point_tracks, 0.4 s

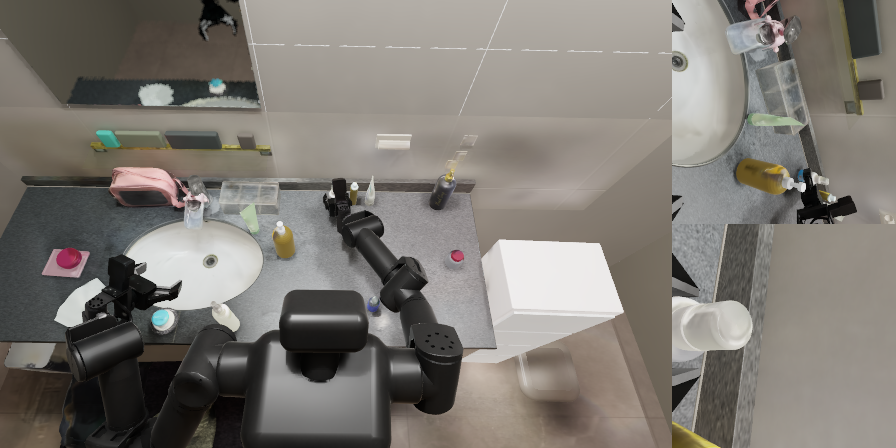R -4 -109 1426, -16 -46 87, 98 -15 11, 54. L -453 130 989, 33 -37 87, 91 38 -18, 107. Camera 1235, 2 -48 -87
0: (340.2, 209.1, 1.321)
1: (325.4, 197.2, 1.422)
2: (344.3, 194.5, 1.430)
10: (130.7, 296.6, 0.884)
11: (186.7, 282.0, 0.977)
12: (147.7, 263.1, 1.000)

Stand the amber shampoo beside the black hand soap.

0: (342.2, 213.7, 1.287)
1: (326.5, 201.4, 1.388)
2: (346.6, 198.5, 1.396)
